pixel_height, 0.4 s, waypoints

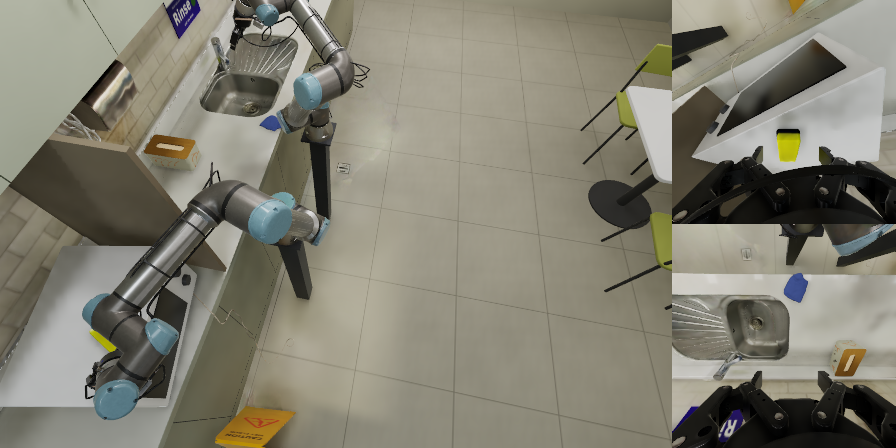R -446 880 1412, -46 88 10, -19 1 -98, 88. L -617 964 135, -58 71 41, -58 0 -82, 88. Camera 1293, 0 87 49, 100 0 0

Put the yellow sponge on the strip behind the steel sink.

L115346303499501500500
